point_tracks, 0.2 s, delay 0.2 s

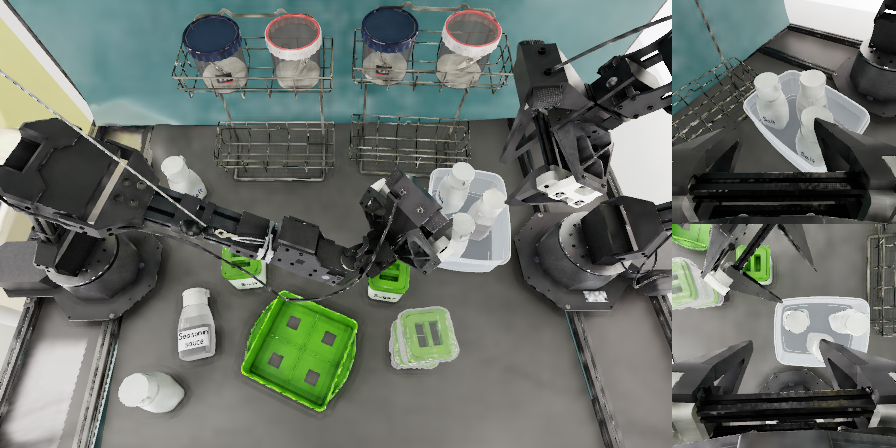R 233 -63 489, -40 42 81, 9 -87 49, 62. L 157 -28 592, 71 -42 57, 63 73 -26, 63. Camera 701, -1 -45 -89
0: (599.1, 118.0, 0.391)
1: (514.9, 202.5, 0.469)
2: (506.0, 153.0, 0.509)
10: (386.0, 239.1, 0.524)
11: (451.2, 225.3, 0.582)
12: (415.4, 188.7, 0.603)

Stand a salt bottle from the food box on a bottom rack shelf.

0: (608.7, 143.5, 0.397)
1: (525.3, 223.0, 0.476)
2: (513.9, 170.9, 0.514)
10: (387.8, 249.4, 0.556)
11: (457.2, 236.3, 0.596)
12: (424.2, 198.9, 0.622)
